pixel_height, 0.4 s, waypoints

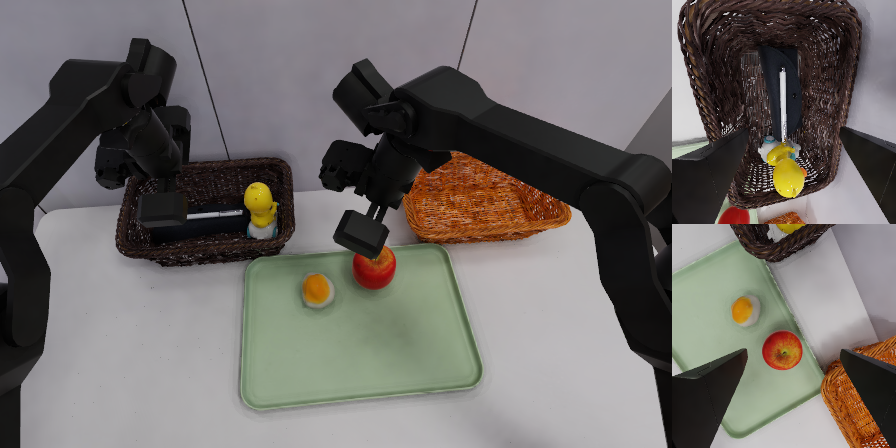R 47 488 375, -19 97 18, 39 -10 91, 85. L -249 501 448, -1 96 28, -9 -28 96, 85. Camera 667, 0 80 59, 100 0 0

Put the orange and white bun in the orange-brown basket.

R321273094487464485500 L183185165500500500501
